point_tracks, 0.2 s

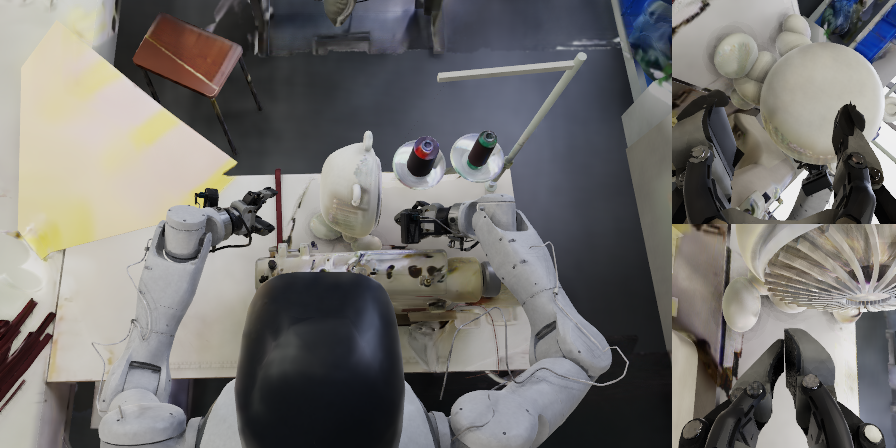R 150 -9 1317, -78 1 62, -3 -100 -3, 0. L -155 -38 1293, 60 -25 76, 20 -87 -44, 72. Camera 1394, 0 -31 -95
0: (444.4, 219.8, 1.243)
1: (399.0, 224.6, 1.318)
2: (398.7, 216.2, 1.317)
10: (231.8, 219.9, 1.202)
11: (273.0, 189.9, 1.273)
12: (267.1, 224.8, 1.314)

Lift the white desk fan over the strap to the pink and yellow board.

0: (442.7, 219.5, 1.258)
1: (398.1, 226.5, 1.333)
2: (397.5, 218.3, 1.332)
10: (242.4, 214.8, 1.223)
11: (281.6, 187.2, 1.300)
12: (276.6, 222.8, 1.333)
